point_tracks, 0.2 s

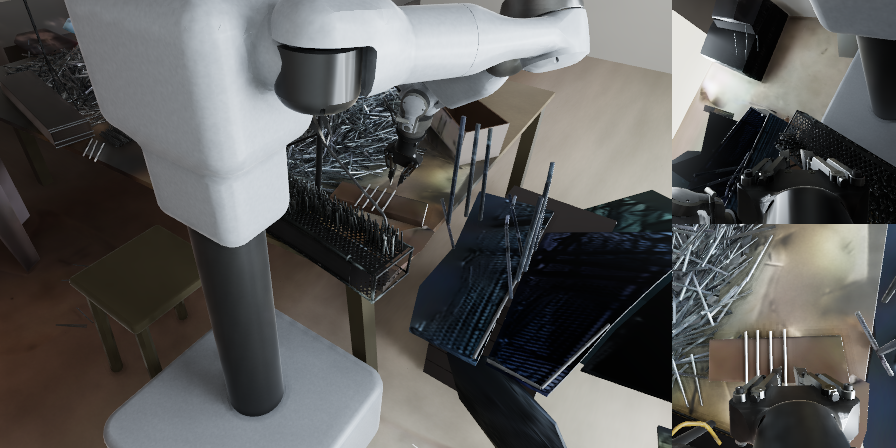R 149 -102 1257, -11 60 79, 89 42 -19, 16. L -19 -175 980, 42 88 21, -87 33 35, 15. Camera 1324, 0 -78 -63
0: (405.1, 150.0, 1.162)
1: (388.2, 181.0, 1.261)
2: (401.1, 186.7, 1.254)
10: (300.1, 78.9, 0.955)
11: (319.0, 139.5, 0.986)
12: (334.3, 132.5, 0.974)

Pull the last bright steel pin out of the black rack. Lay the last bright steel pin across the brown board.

0: (408.1, 138.2, 1.131)
1: (390.3, 170.9, 1.230)
2: (403.5, 176.7, 1.223)
10: (300.2, 79.1, 0.955)
11: (318.8, 139.7, 0.986)
12: (334.6, 132.5, 0.974)
